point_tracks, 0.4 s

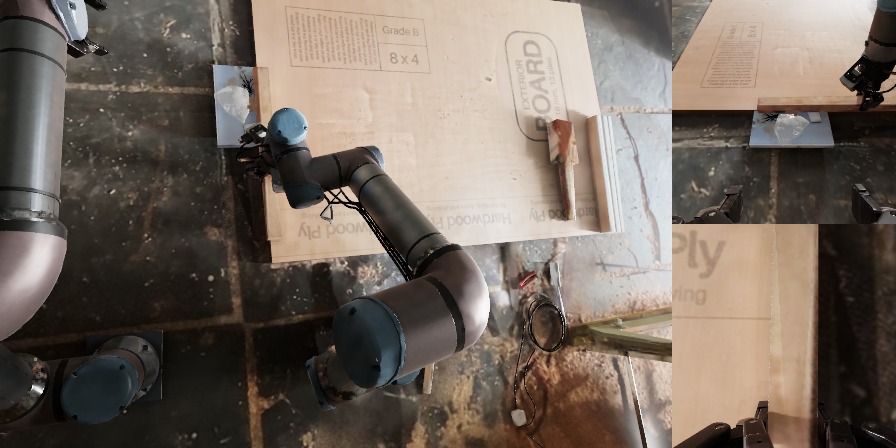R -179 -127 1097, -28 22 94, -95 7 -30, 40. L -441 -368 779, 36 8 93, 10 99 -12, 88. Camera 1122, 28 -14 -95
0: (275.6, 160.6, 0.985)
1: (280.5, 176.4, 1.106)
2: (258.3, 177.2, 1.088)
10: (39.5, -7.0, 0.667)
11: (105.4, 57.7, 0.772)
12: (104.0, 5.3, 0.786)

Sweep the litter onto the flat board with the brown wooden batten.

0: (271.2, 161.3, 0.982)
1: (269.4, 177.5, 1.097)
2: (261.9, 177.7, 1.091)
10: (39.5, -6.8, 0.668)
11: (105.4, 57.7, 0.772)
12: (104.0, 5.3, 0.786)
